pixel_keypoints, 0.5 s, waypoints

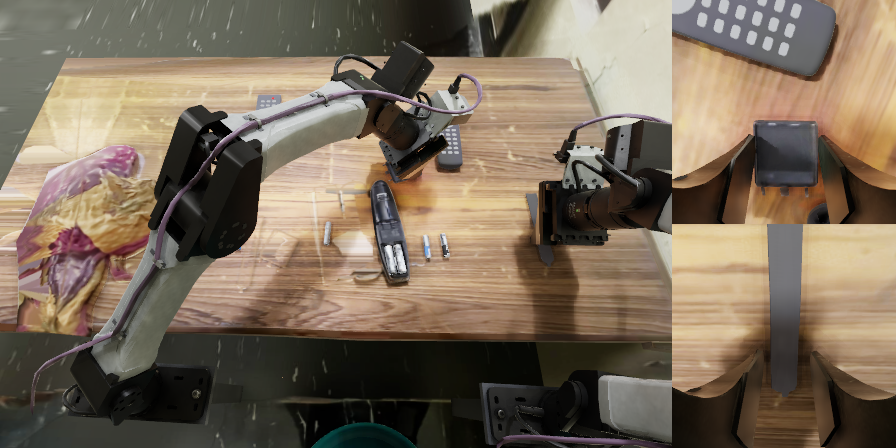R 369 22 621, 2 5 100, 100 1 -2, 38. L 147 -121 696, 62 17 76, 29 86 -43, 51. Camera 594, -2 -44 -90

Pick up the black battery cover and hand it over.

R758516500692517501728518500 L514352409555401434549382411
